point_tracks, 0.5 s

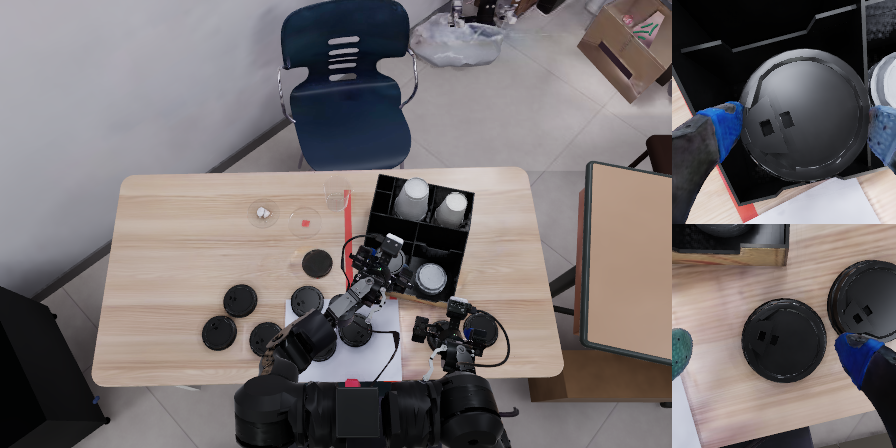R 269 252 1207, 10 -11 99, 98 19 -8, 94. L 134 92 1242, 33 -25 91, 87 44 -20, 75. Camera 1293, 0 -38 -92
0: (451.8, 343.6, 1.088)
1: (422.4, 321.7, 1.211)
2: (468.5, 331.5, 1.202)
10: (376.6, 276.9, 1.133)
11: (405.9, 269.2, 1.232)
12: (372.1, 252.0, 1.252)

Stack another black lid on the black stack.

0: (451.8, 343.6, 1.088)
1: (422.4, 321.7, 1.211)
2: (468.7, 331.5, 1.202)
10: (374.7, 278.1, 1.147)
11: (401.1, 268.9, 1.249)
12: (371.3, 253.8, 1.264)
